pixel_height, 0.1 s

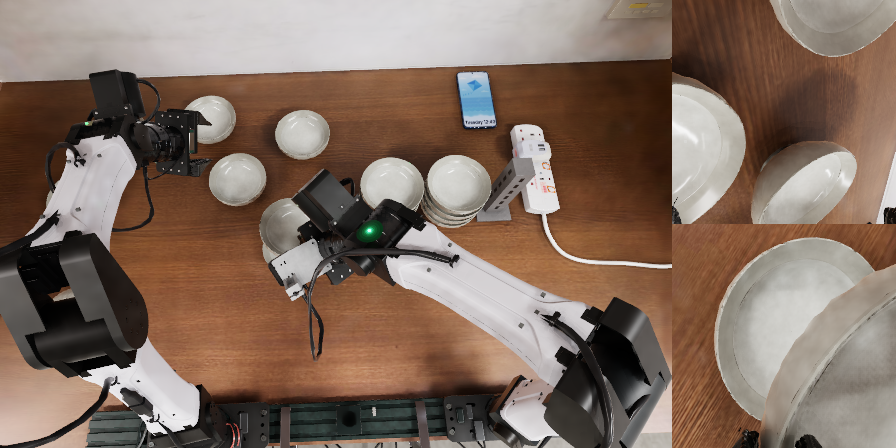R -45 656 202, -40 90 18, -51 -39 77, 11. L -254 655 415, 33 79 52, 9 -57 82, 65. Camera 793, -1 93 36, 100 1 0

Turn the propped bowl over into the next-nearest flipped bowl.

R311247137513479481489 L191131117481491525499
